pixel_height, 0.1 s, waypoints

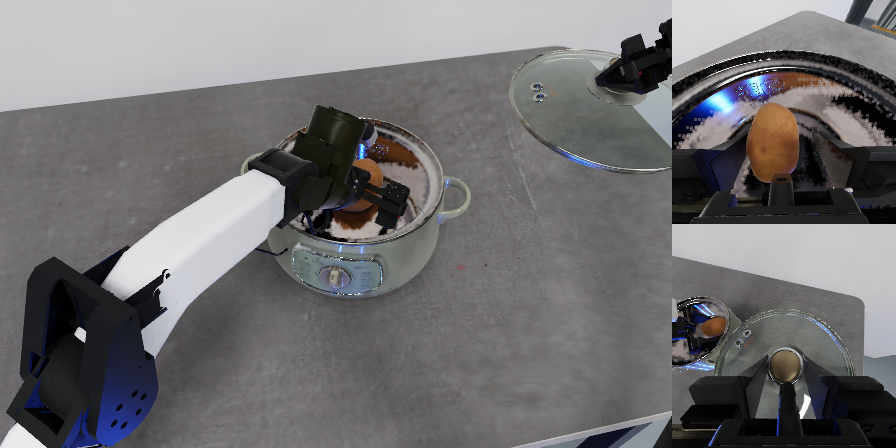R 334 352 529, -34 75 57, 87 2 50, 44. L 43 542 524, 39 68 62, 85 0 -53, 83. Camera 612, 0 76 64, 100 0 0

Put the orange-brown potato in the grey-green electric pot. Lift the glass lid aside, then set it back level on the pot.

R619074260500500499456 L363183092501500500501
